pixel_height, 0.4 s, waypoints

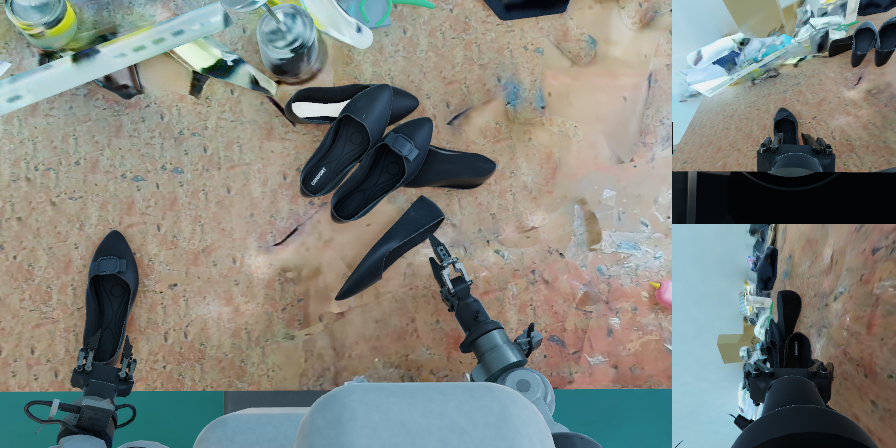R 167 1308 229, -41 33 85, 13 95 -30, 89. L -370 1269 73, -9 71 70, 93 32 -20, 44. Camera 1388, 0 98 20, 100 0 0

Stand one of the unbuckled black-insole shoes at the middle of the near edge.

R430246078500501500461 L113337119500500500499
